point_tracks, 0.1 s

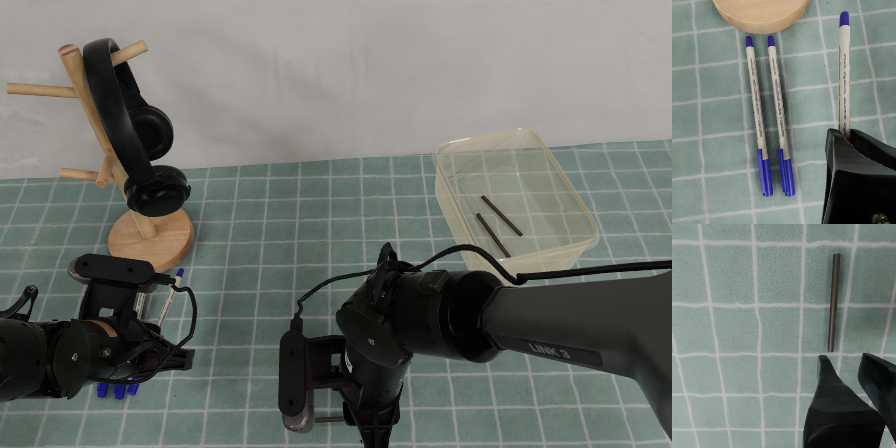R 30 195 597, -4 60 80, -3 -80 60, 24. L -213 137 639, 7 16 98, 99 14 -9, 8. Camera 641, -4 -60 -80
0: (374.6, 360.4, 0.501)
1: (365.6, 426.9, 0.584)
2: (363.1, 385.9, 0.610)
10: (98.9, 350.2, 0.520)
11: (161.8, 345.5, 0.637)
12: (138.7, 341.6, 0.640)

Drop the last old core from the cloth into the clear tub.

0: (374.5, 360.7, 0.501)
1: (365.5, 427.0, 0.584)
2: (363.0, 386.1, 0.610)
10: (95.4, 353.7, 0.529)
11: (154.3, 345.7, 0.647)
12: (137.6, 344.1, 0.648)
